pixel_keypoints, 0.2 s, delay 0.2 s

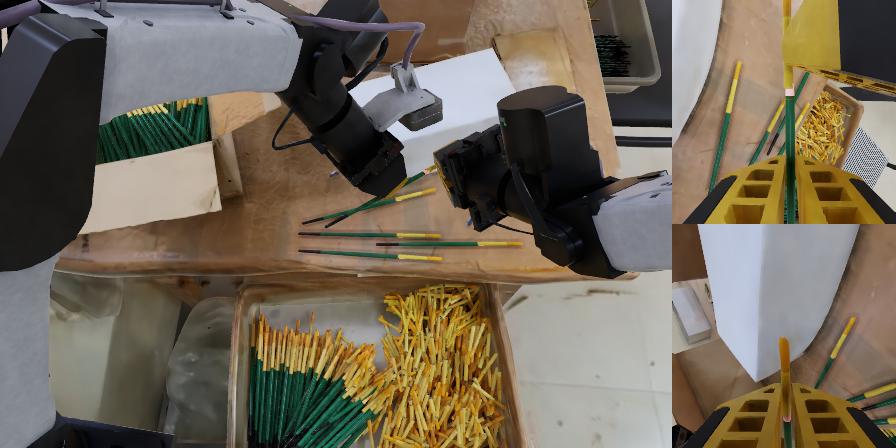R 135 -72 611, -36 -29 88, 37 83 42, 4. L 66 -50 604, 55 50 66, 39 55 -74, 5. Camera 651, -7 -41 -91

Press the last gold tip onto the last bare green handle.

R662451494592412494596432491 L499342497559443500550431495
